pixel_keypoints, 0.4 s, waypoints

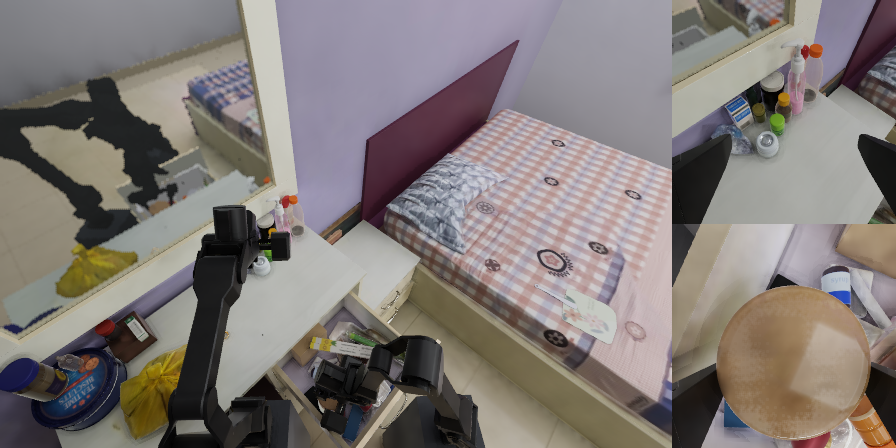R -2 494 897, -31 53 79, 33 -72 61, 85. L -195 39 747, -3 -18 98, 100 -3 3, 86. Camera 885, 0 -64 -77

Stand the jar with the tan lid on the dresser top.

R513748500493781503504729497 L406544500441523500398525500
